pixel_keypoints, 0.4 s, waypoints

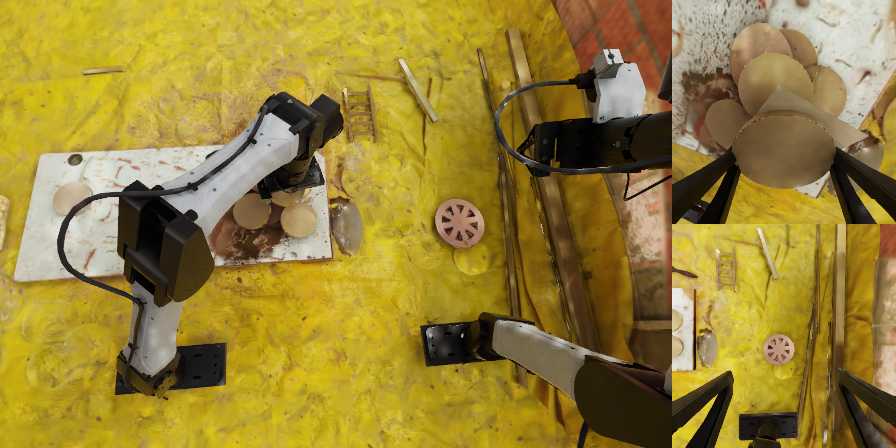R 324 -109 467, -4 -17 98, 100 -8 3, 98. L -108 -79 688, -25 25 93, 91 -27 32, 84. Camera 719, 2 -30 -95

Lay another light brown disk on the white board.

R798380500 L382419452411446459367472458
